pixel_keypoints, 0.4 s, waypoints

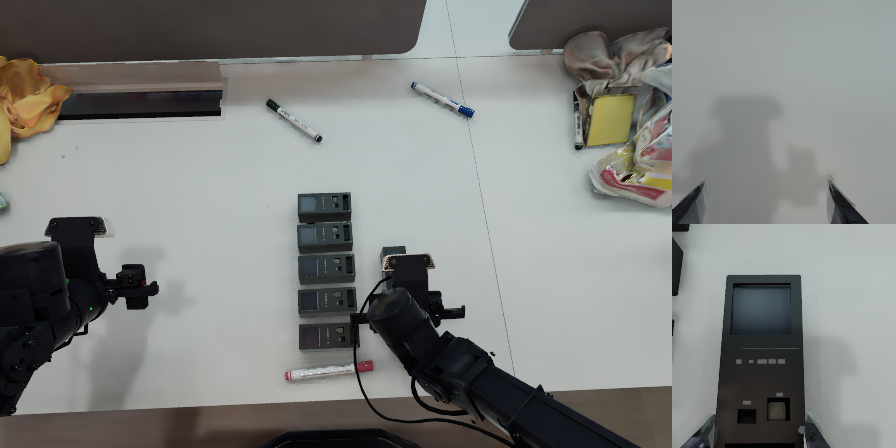R 104 117 727, -4 -29 96, 100 -4 3, 39. L -316 71 631, -2 -23 97, 100 -3 1, 60. Camera 756, 1 -38 -93

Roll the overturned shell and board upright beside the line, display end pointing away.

R579660500558602500570601498 L235625500313573500254575500
